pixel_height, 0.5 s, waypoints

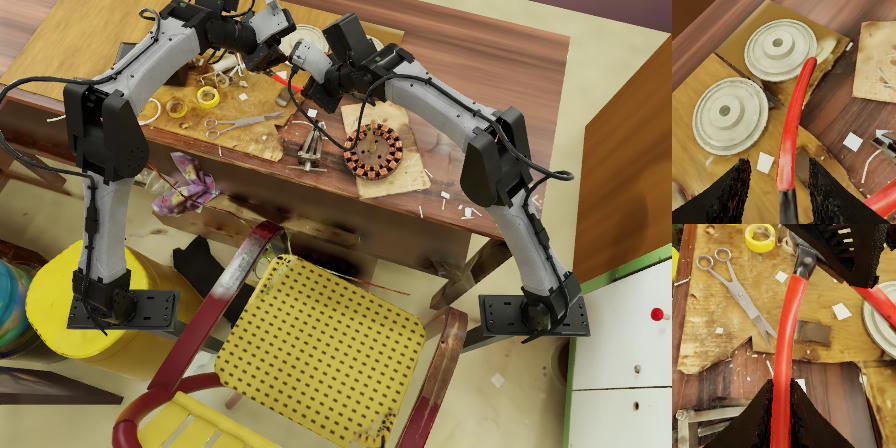R -56 769 601, -62 72 32, 39 -7 92, 12. L -117 744 688, 58 72 39, 38 18 -91, 40. Camera 888, 1 93 36, 100 -1 0

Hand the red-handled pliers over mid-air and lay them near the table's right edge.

R310088127502500502488 L274037189508500499501
